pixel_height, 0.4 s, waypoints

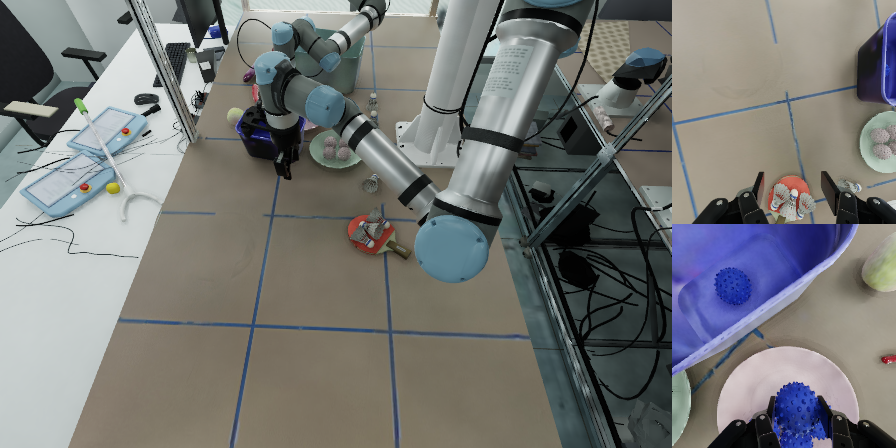R -183 904 1248, 0 100 0, -66 0 75, 53. L -116 691 678, 2 100 7, 24 -7 97, 69. Camera 988, 1 82 58, 100 -1 0

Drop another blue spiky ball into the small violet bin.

R282097217500501500459 L291168297500500500501
